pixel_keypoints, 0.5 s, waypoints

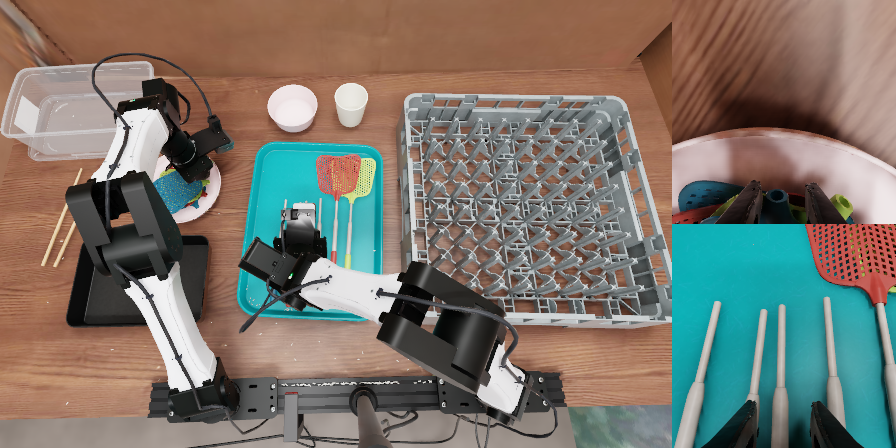R -68 15 795, 3 -47 88, 100 1 -3, 24. L -309 -120 855, 3 25 97, 64 74 -21, 22. Camera 793, -1 -33 -94

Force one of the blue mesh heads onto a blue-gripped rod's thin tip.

R466565537461520533483521533 L342385497368424501363415495
